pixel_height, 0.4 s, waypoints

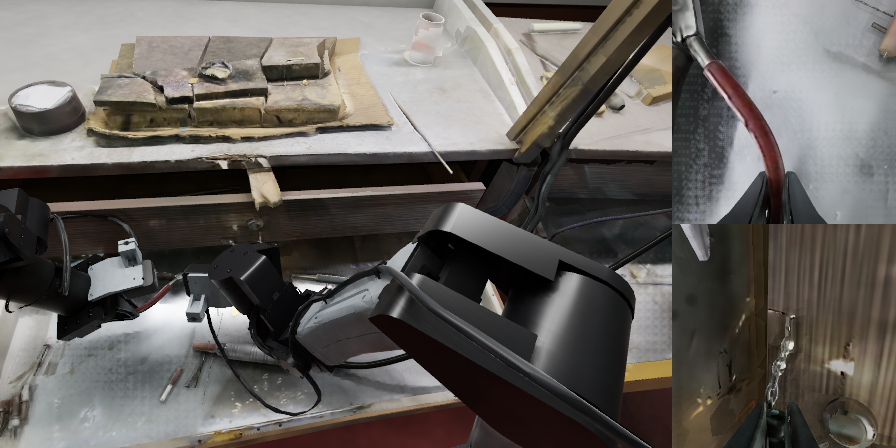R -90 522 304, -33 49 81, -11 -87 48, 12. L -262 560 214, 40 91 13, 37 -3 -93, 9. Camera 615, 8 81 58, 100 -10 0

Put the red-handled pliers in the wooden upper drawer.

R253253093501502498488 L110301105505503501491
